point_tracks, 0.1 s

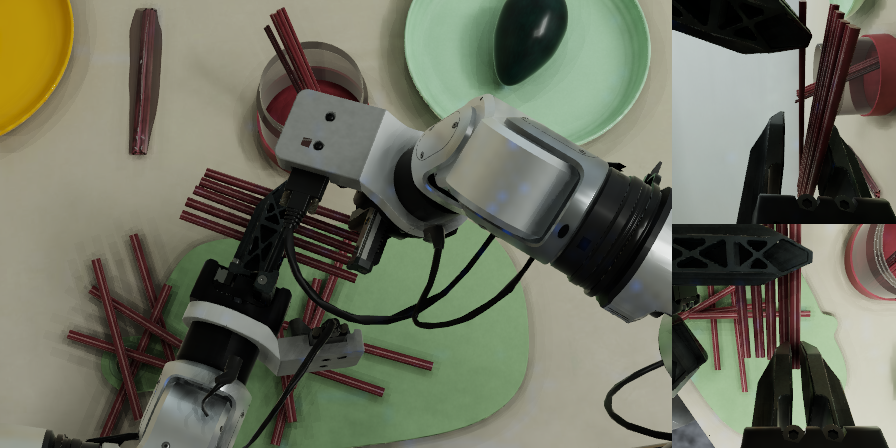R 19 -2 779, -37 21 90, 34 -87 35, 5. L -36 -15 790, 35 -87 34, -11 33 94, 18. Camera 833, -2 -36 -93
0: (443.8, 176.3, 0.670)
1: (357.3, 237.3, 0.775)
2: (369.7, 204.7, 0.783)
10: (215.7, 360.2, 0.749)
11: (282.0, 210.9, 0.808)
12: (285.4, 191.9, 0.772)

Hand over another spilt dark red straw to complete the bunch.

0: (443.7, 172.7, 0.670)
1: (358.5, 230.7, 0.775)
2: (368.3, 205.0, 0.781)
10: (215.7, 360.2, 0.749)
11: (282.2, 208.7, 0.804)
12: (284.9, 194.3, 0.777)
